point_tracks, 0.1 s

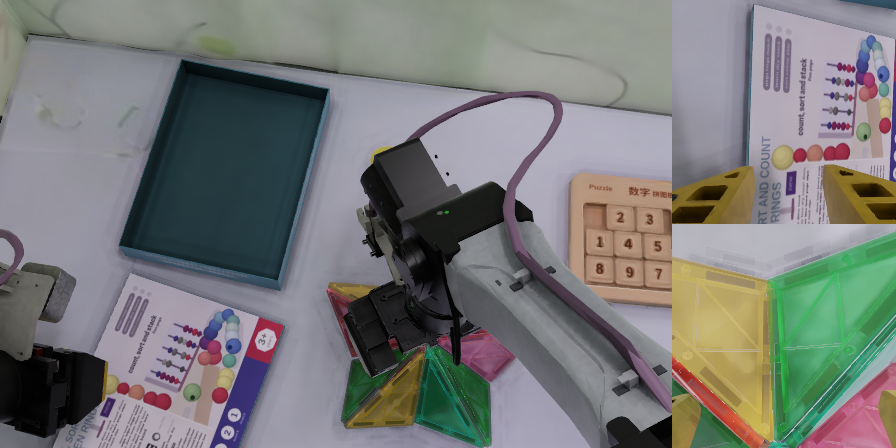R 85 96 795, -2 36 93, 91 -39 16, 92. L -232 131 756, 42 1 91, 90 10 -41, 35. Camera 817, 0 -35 -94
0: (443.2, 289.8, 0.683)
1: (372.9, 350.8, 0.786)
2: (478.2, 302.4, 0.804)
10: (-31.6, 393.0, 0.646)
11: (101.3, 375.3, 0.744)
12: (53.8, 364.8, 0.767)

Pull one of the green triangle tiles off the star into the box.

0: (468.0, 301.8, 0.676)
1: (393.8, 357.8, 0.781)
2: (504.1, 316.6, 0.795)
10: (-31.5, 392.9, 0.646)
11: (101.0, 375.3, 0.744)
12: (54.2, 365.0, 0.767)
